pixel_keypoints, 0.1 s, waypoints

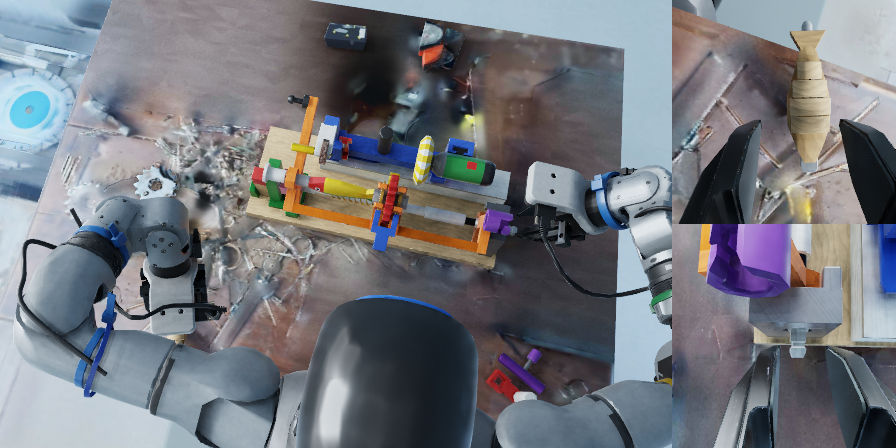R 243 -1 809, -58 18 80, 20 -91 35, 26. L -206 120 822, -8 71 70, -98 7 -17, 43. Camera 859, 0 -31 -95

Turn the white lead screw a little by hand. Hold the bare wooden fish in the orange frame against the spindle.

R765471515681523513683481512 L328547505313641505366633506
